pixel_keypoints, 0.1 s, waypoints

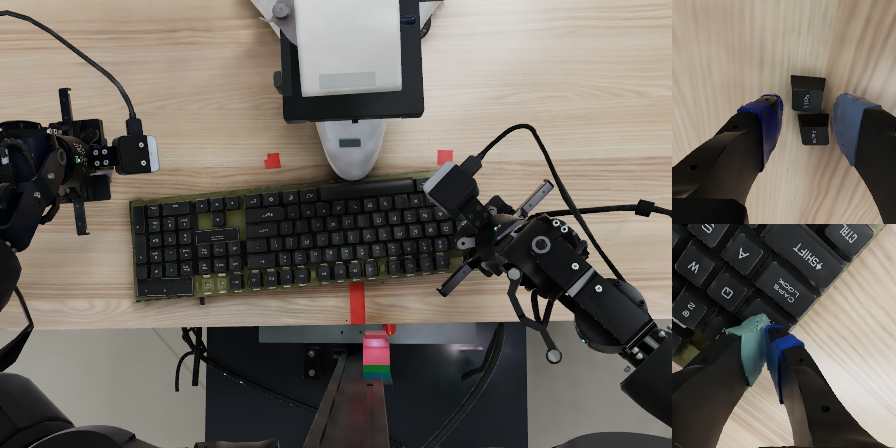R 160 5 810, -13 -12 98, 70 -71 1, 0. L -295 -77 854, 3 -7 100, 9 99 7, 26. Camera 853, -4 -7 -100

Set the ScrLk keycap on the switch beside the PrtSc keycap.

R671529500627515500639497500 L226404503270438503266379503
